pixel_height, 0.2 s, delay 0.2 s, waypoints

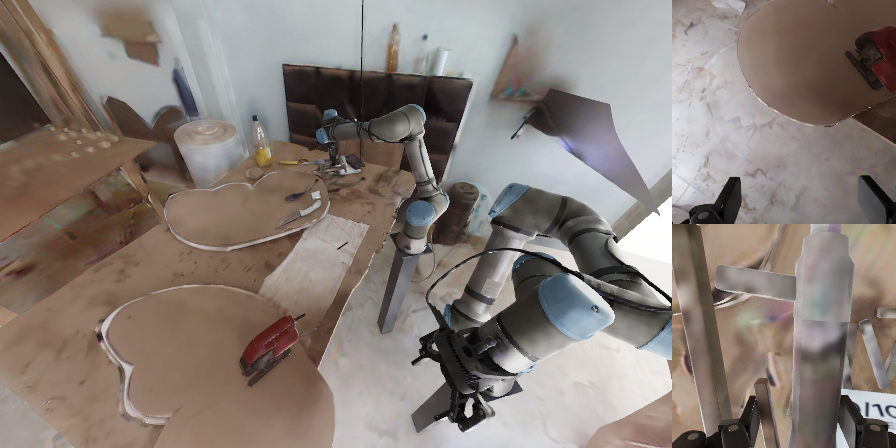R -19 880 1461, 2 100 2, -19 -2 98, 62. L 174 575 134, -48 87 -11, -23 0 97, 88. Camera 1005, 0 70 72, 100 0 0

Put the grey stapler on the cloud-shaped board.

R304169119500454498460 L425390430
